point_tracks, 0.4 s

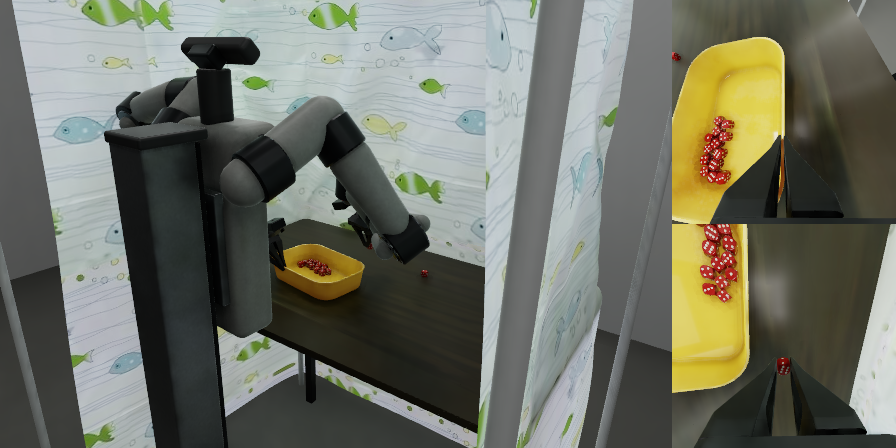R 87 48 1376, 2 80 59, 64 -47 61, 15. L -141 111 1333, 56 82 -13, -71 40 -58, 3. Camera 616, 0 -94 -34
0: (368.9, 205.2, 1.304)
1: (364.1, 245.0, 1.365)
2: (372.0, 238.6, 1.386)
10: (257.7, 228.8, 1.348)
11: (279.1, 268.2, 1.327)
12: (285.8, 264.3, 1.340)

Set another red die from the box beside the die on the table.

0: (405.5, 208.7, 1.325)
1: (400.6, 246.7, 1.389)
2: (404.7, 243.2, 1.402)
10: (257.5, 229.3, 1.347)
11: (279.0, 268.7, 1.325)
12: (284.9, 265.3, 1.337)
